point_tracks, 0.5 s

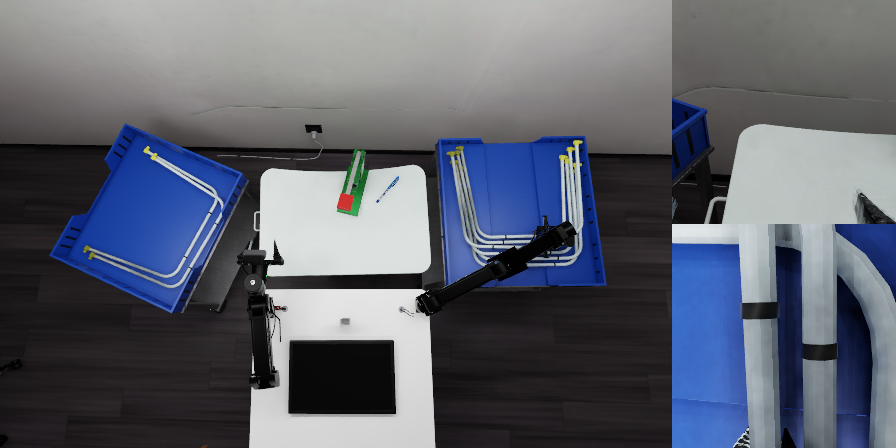R 872 49 1725, 31 -4 95, 2 100 3, 14. L -271 70 1510, 4 -93 36, 100 1 -8, 88. Camera 1712, -2 -20 -98
0: (547.0, 237.6, 1.611)
1: (541.9, 231.7, 1.724)
2: (541.9, 239.6, 1.725)
10: (259.3, 274.4, 1.466)
11: (277.1, 243.0, 1.505)
12: (248.5, 242.6, 1.514)

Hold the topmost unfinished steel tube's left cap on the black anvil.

0: (549.9, 237.7, 1.585)
1: (544.4, 233.2, 1.699)
2: (544.4, 237.9, 1.700)
10: (259.3, 274.4, 1.466)
11: (277.1, 243.0, 1.505)
12: (248.6, 242.6, 1.514)
